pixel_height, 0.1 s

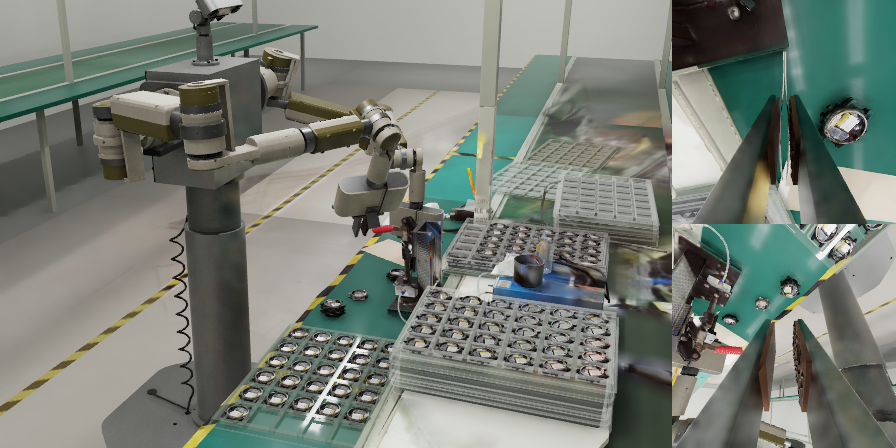R 54 610 1637, -16 82 54, -95 1 -30, 12. L 210 826 1933, 0 100 0, -82 0 57, 6. Camera 896, 0 34 94, 100 0 0

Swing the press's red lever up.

R365236249515521504488 L432251113500484499494
